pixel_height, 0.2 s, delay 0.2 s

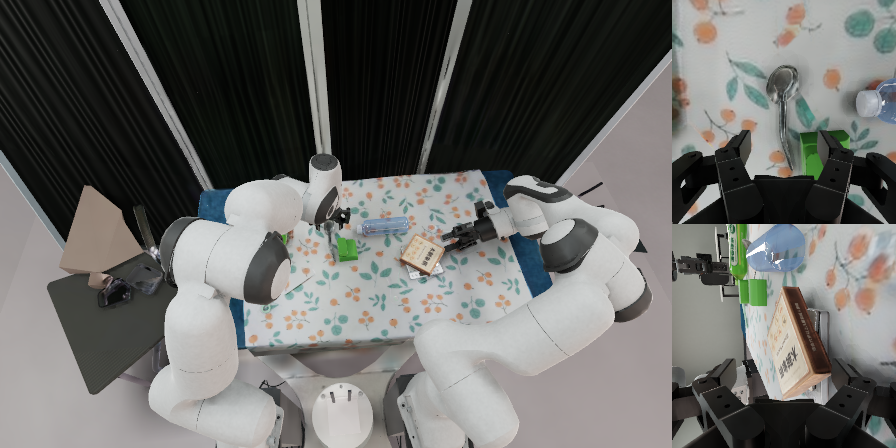R 327 1108 572, -91 36 -20, 35 93 7, 85. L -45 1080 627, 0 100 0, 100 0 4, 60. Camera 1174, -2 86 51, 100 2 0

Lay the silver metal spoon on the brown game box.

R466228164501499494500 L329227094500500500501
